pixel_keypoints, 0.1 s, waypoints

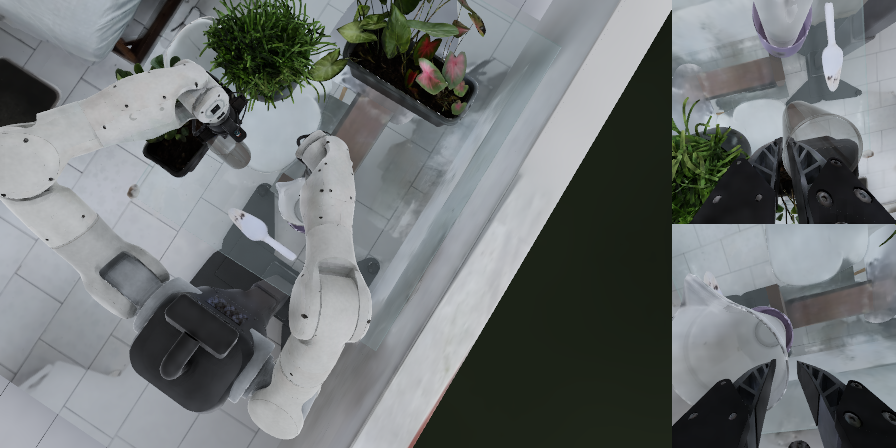R -33 -99 980, -6 12 99, 71 -69 13, 25. L -271 -246 944, -1 7 100, -71 70 -5, 4. Camera 1191, 0 -7 -100

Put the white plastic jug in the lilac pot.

R489428482481455484495435485 L384337475397366478402359478
